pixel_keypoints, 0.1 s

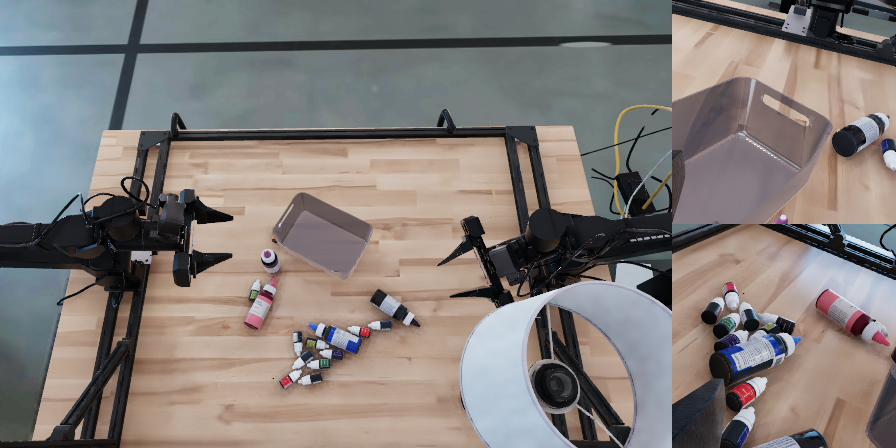R 211 102 880, -92 37 11, -36 -93 11, 58. L -208 25 899, 98 2 22, 11 82 -56, 80. Camera 1027, -2 -40 -91

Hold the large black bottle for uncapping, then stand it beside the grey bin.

R670548493616611512600559501 L327510486394547496394480492
